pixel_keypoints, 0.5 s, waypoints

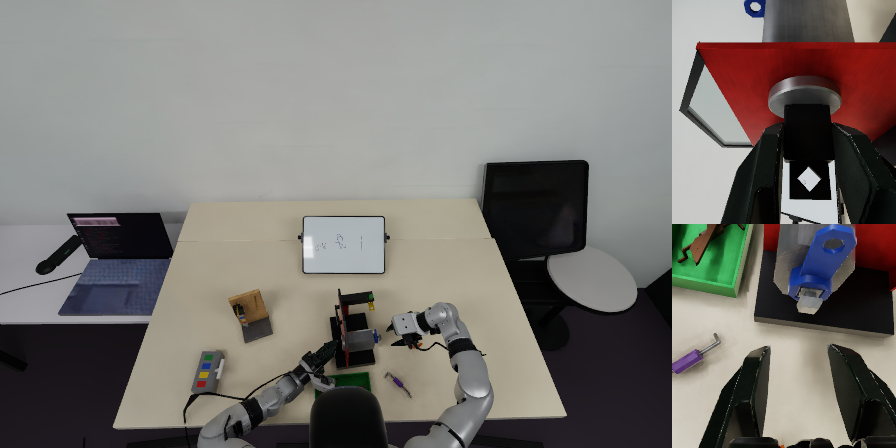R 157 315 933, -68 53 51, -25 -82 51, 35. L -3 336 921, 75 -51 43, 2 67 74, 26. Camera 1009, -2 -67 -75

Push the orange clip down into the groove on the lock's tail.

R586663465572687518560667499 L465727500499684490499679510
